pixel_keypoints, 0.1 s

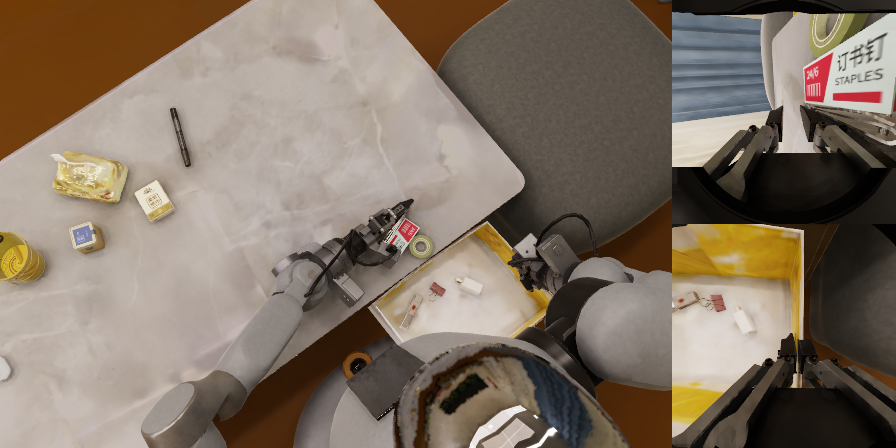R 382 85 1369, -19 -7 98, 78 -62 11, 5. L 146 -38 1330, 73 -53 44, -23 42 88, 26. Camera 1300, 0 -25 -97

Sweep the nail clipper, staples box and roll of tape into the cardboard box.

R708572500676565500683557500 L542537495581502497590486492
